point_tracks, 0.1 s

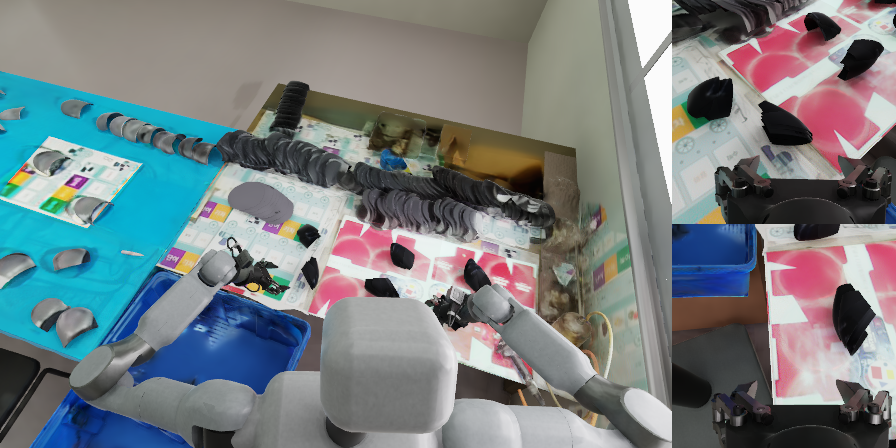R 261 302 1215, -46 34 82, 38 -76 53, 89. L -178 179 1278, 53 18 83, 52 71 -48, 89. Camera 1332, 1 -56 -83
0: (444.1, 313.3, 1.116)
1: (413.4, 334.7, 1.186)
2: (422.6, 304.1, 1.244)
10: (257.8, 275.1, 1.179)
11: (290.4, 290.4, 1.252)
12: (275.7, 265.0, 1.304)

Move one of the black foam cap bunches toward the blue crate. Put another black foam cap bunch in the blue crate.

0: (435.3, 305.3, 1.127)
1: (409.9, 331.5, 1.193)
2: (413.8, 299.6, 1.254)
10: (259.6, 266.2, 1.190)
11: (288.4, 287.2, 1.260)
12: (278.0, 260.2, 1.316)
